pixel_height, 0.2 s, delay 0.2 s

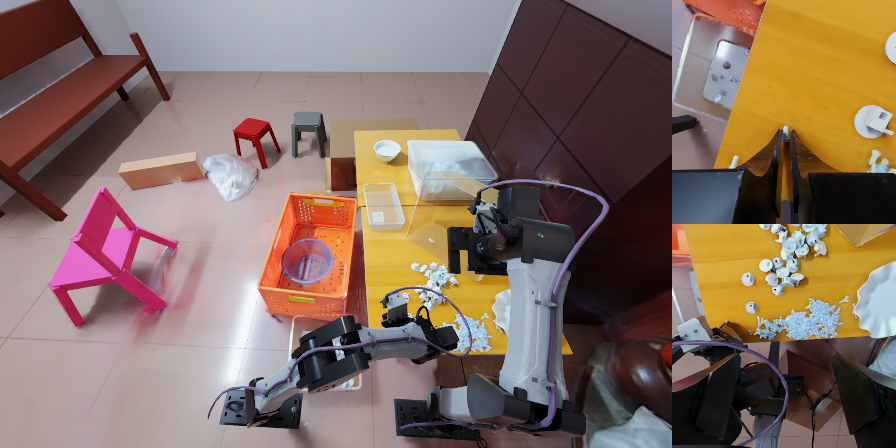R 308 564 314, 3 88 47, 100 -1 -6, 87. L 152 852 264, -25 71 66, 94 1 34, 6. Camera 1371, -1 78 63, 100 1 0

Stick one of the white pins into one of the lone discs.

R470269807500500500499 L381307569474486480494
